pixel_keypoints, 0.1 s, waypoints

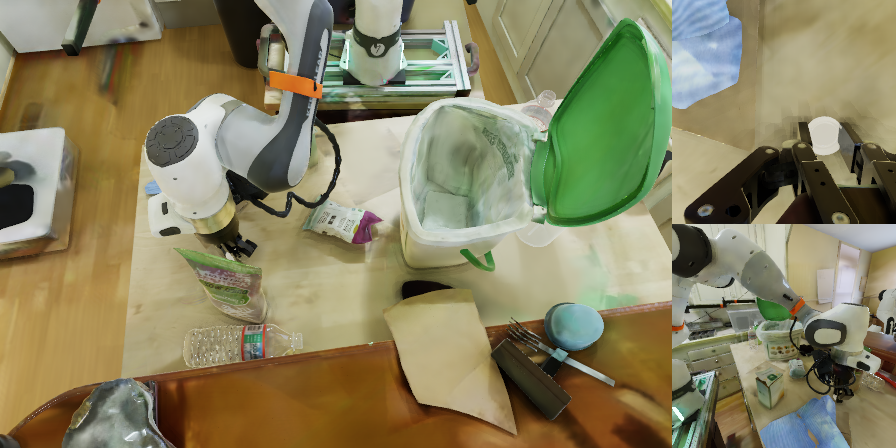R -201 56 835, 0 47 89, 87 44 -23, 28. Camera 779, -1 -46 -89

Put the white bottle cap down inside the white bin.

R372472419385518426394525434
